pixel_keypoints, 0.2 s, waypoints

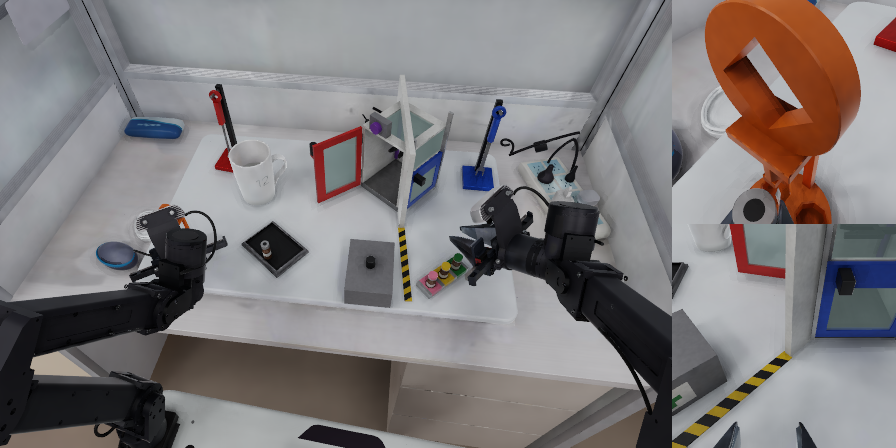R 217 20 743, -62 -23 75, 72 -55 42, 28. L -305 37 830, -38 -37 85, 90 -35 25, 16. Camera 710, -2 -62 -78

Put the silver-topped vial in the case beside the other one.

R690547500617528502632507499 L351585479352536480342542484
